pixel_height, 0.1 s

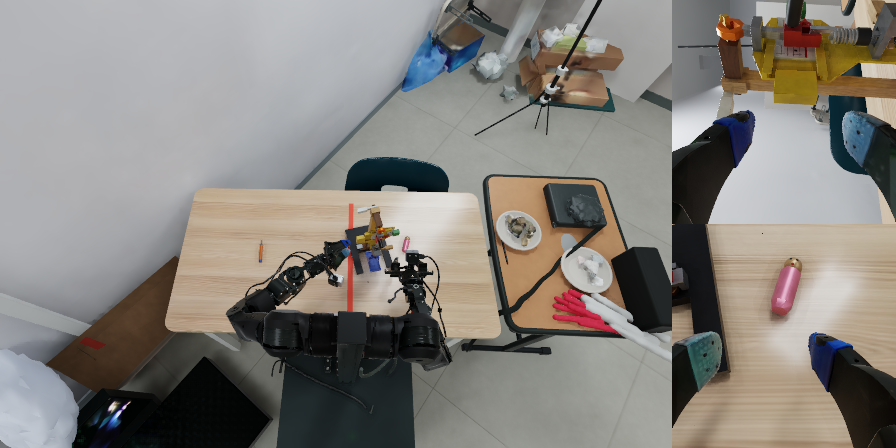R 251 1258 504, 2 56 83, 100 0 -3, 55. L 37 1102 485, 85 0 53, 2 100 -3, 57. Camera 1328, 0 89 46, 100 0 0

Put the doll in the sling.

R408258064498504500501 L348247226500500500501
